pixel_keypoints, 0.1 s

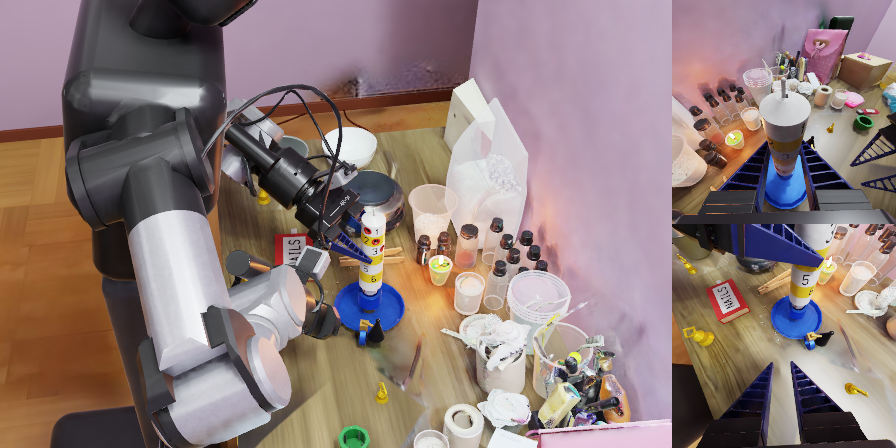R -27 160 1347, 28 13 95, 91 28 -30, 26. L 65 46 1373, 77 62 -13, -55 55 -63, 40. Camera 1110, 0 -74 -67

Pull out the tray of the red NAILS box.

R461642500470636501497651499 L484479503535550512541540494
